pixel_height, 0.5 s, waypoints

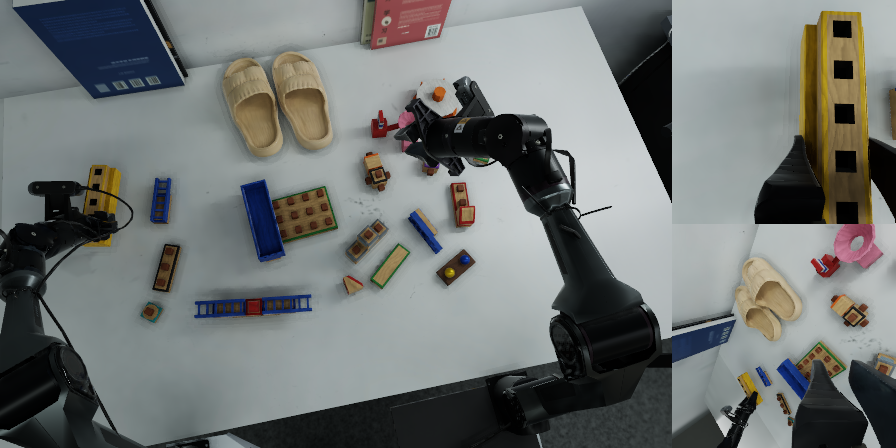R 123 702 361, -50 79 35, 60 61 -53, 27. L -472 875 277, 0 87 49, 100 -1 1, 52. Camera 930, 0 96 29, 100 0 0

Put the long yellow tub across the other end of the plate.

R408141228500500500501 L099192123515488486486
